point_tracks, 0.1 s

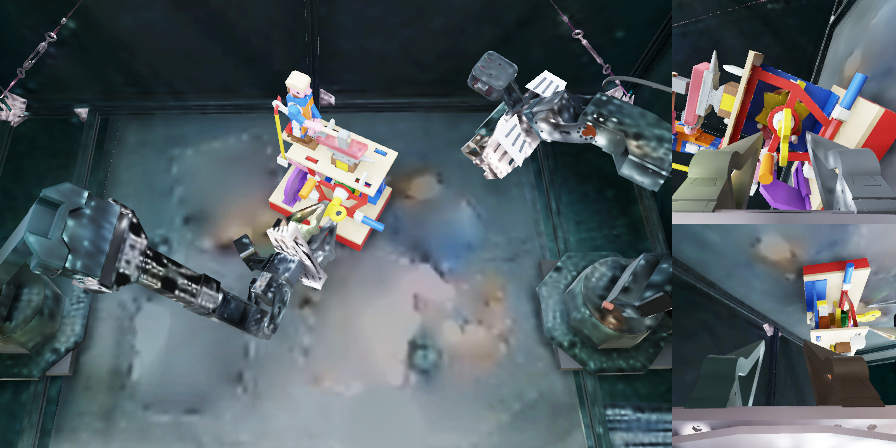R 203 -122 883, -49 0 87, -61 71 -34, 37. L -15 -16 975, 46 -78 43, 31 59 75, 40. Camera 961, 1 -45 -89
0: (538.7, 130.1, 0.778)
1: (484.9, 128.4, 0.892)
2: (464.1, 154.1, 0.873)
10: (290.1, 274.8, 0.924)
11: (332.3, 225.1, 0.997)
12: (320.4, 203.0, 0.952)

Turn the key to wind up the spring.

0: (538.8, 130.2, 0.778)
1: (485.0, 128.4, 0.893)
2: (464.2, 154.1, 0.873)
10: (291.5, 273.8, 0.924)
11: (333.3, 224.1, 0.997)
12: (321.7, 202.0, 0.952)
